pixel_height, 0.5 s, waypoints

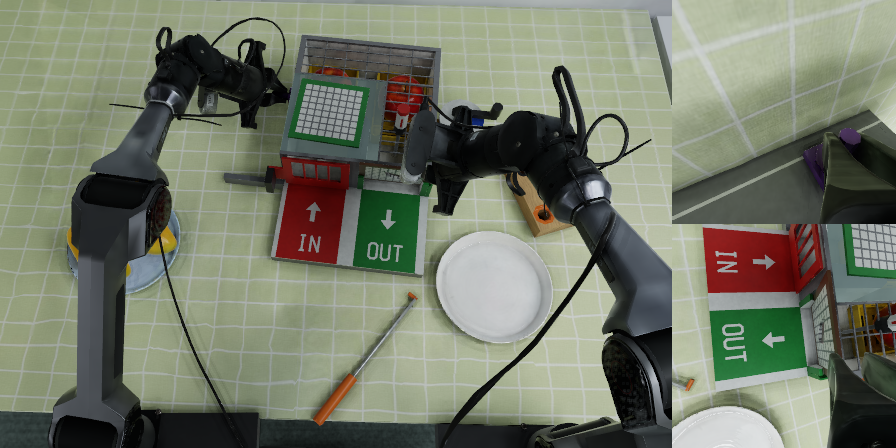R 125 685 373, -39 86 33, 22 -26 94, 19. L -105 810 587, 51 80 31, 12 -42 90, 14. Camera 850, 0 92 38, 100 0 0

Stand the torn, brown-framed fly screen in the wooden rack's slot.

R431166166501492495499 L278095039501499500488
